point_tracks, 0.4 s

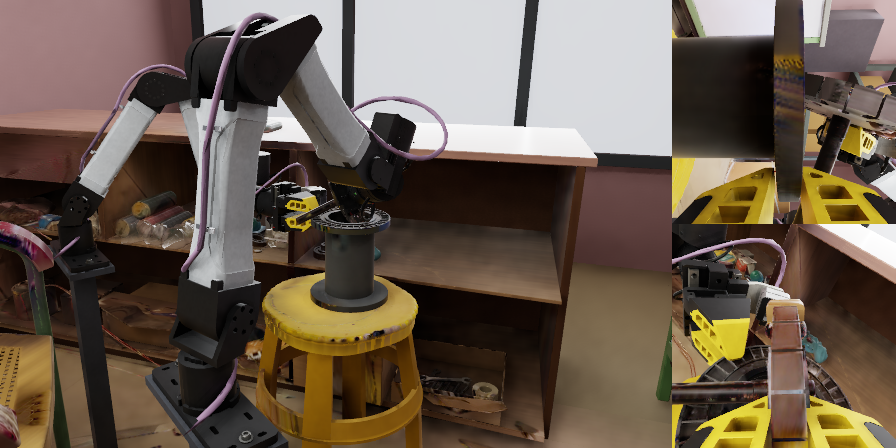R 23 -60 986, -27 1 96, 86 -44 25, 12. L -43 -17 1066, 77 22 -59, 4 -95 -30, 13. Camera 453, 0 -96 -29
0: (370.6, 185.6, 0.870)
1: (340.9, 194.7, 0.982)
2: (356.0, 187.1, 0.990)
10: (270.6, 203.2, 1.137)
11: (314.0, 207.0, 1.061)
12: (313.6, 223.2, 1.071)

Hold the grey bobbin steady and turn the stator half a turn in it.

0: (344.9, 140.7, 0.856)
1: (335.5, 175.6, 0.967)
2: (345.0, 170.2, 0.971)
10: (263.1, 205.2, 1.123)
11: (307.9, 212.0, 1.051)
12: (307.7, 221.9, 1.057)
